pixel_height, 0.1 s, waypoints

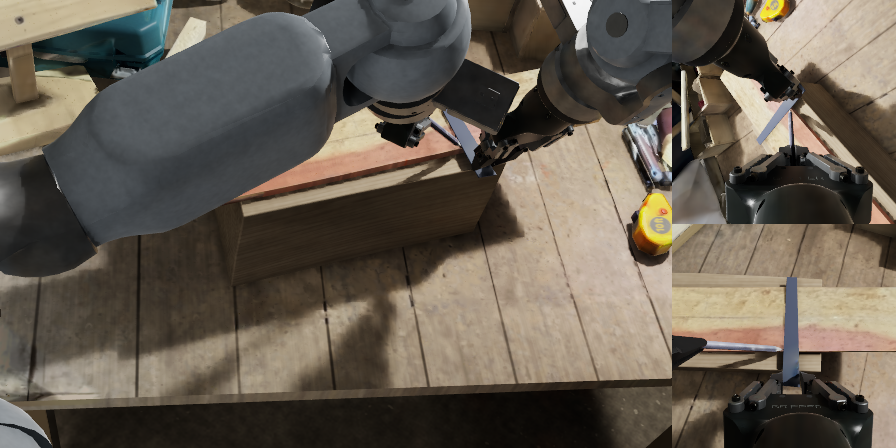R 287 704 638, -13 95 30, 92 0 39, 21. L 201 635 625, 31 78 53, -33 62 -71, 6. Camera 856, 14 79 60, 99 -17 0

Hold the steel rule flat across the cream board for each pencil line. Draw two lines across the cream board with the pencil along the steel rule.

R485161152501499500479 L427123219499500500494
